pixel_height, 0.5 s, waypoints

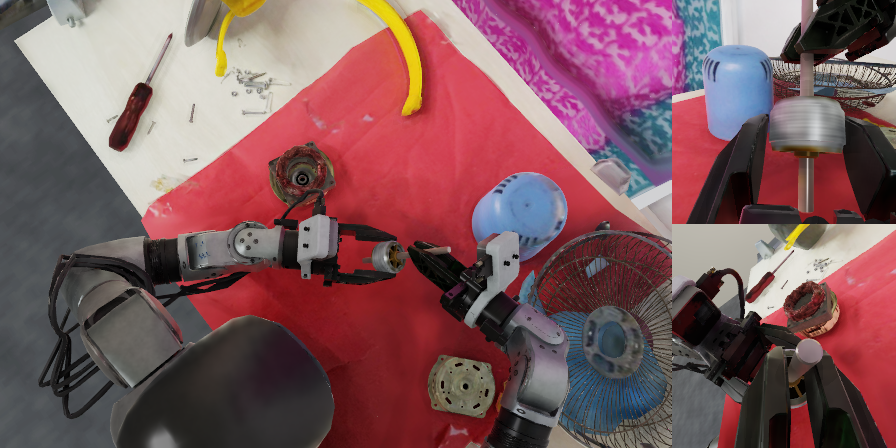R 99 789 143, -71 23 66, 63 62 46, 8. L 65 824 142, 100 0 -8, -8 -5 -100, 41. Camera 949, 0 98 22, 100 0 0

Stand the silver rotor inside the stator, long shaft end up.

R419252158499500501492 L388257125500500500525
